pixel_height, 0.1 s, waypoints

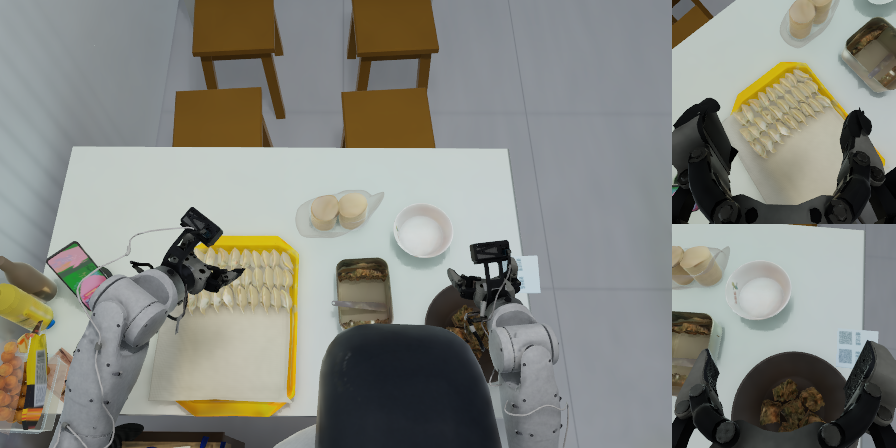R 295 1116 406, -11 56 82, 99 0 13, 120. L -227 1031 397, 40 66 63, 81 7 -59, 97. Camera 1342, 0 91 41, 100 0 0

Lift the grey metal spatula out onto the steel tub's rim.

L236262286496511504487
